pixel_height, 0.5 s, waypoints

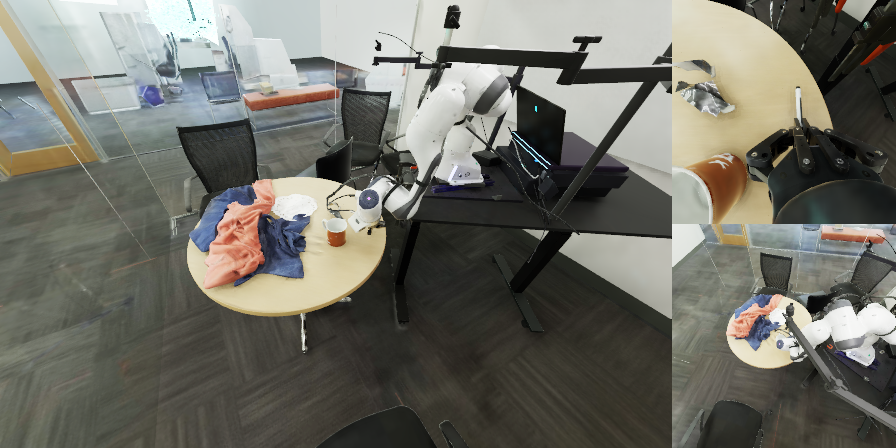R 160 773 871, 14 83 54, 97 0 -25, 9. Camera 808, 0 66 75, 100 0 0

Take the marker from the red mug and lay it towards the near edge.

R370230019498503501491
